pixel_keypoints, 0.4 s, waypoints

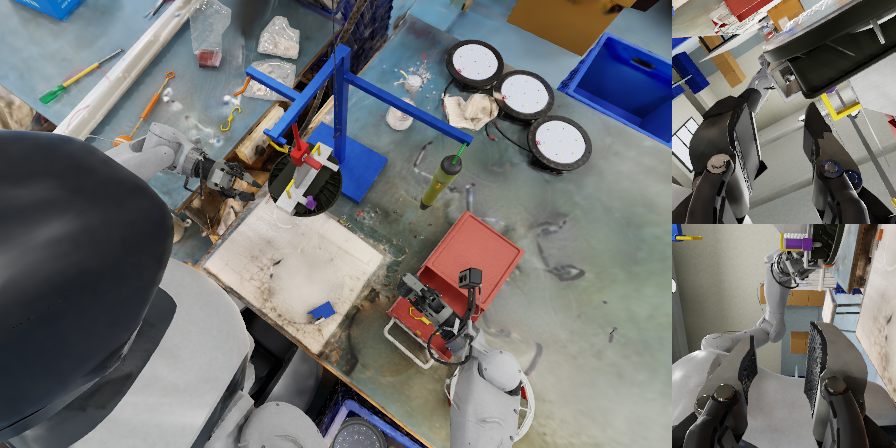R 155 122 744, -66 -71 23, 2 28 96, 31. L -211 -85 866, 89 43 17, 46 -86 -22, 24. Camera 992, 0 -31 -95

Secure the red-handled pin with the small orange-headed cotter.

R609644499571579495567584504 L383397525424437552416446563
